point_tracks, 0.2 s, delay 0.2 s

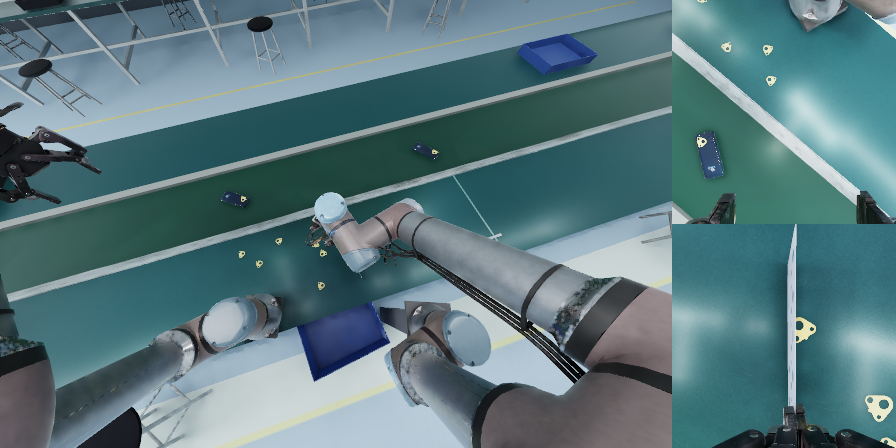R 27 65 729, 13 34 93, -90 44 -3, 2. L -582 -86 426, 3 38 92, -55 78 -30, 88. Camera 778, -3 -39 -92
0: (339.5, 231.6, 0.618)
1: (345.5, 239.6, 0.730)
2: (340.5, 242.0, 0.729)
10: (-13.2, 145.3, 0.316)
11: (55.6, 203.8, 0.410)
12: (101.3, 169.7, 0.443)

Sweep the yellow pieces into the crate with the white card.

0: (331.2, 238.4, 0.610)
1: (338.2, 245.1, 0.723)
2: (333.7, 248.0, 0.722)
10: (-13.0, 145.3, 0.316)
11: (55.6, 203.8, 0.410)
12: (101.3, 169.7, 0.443)
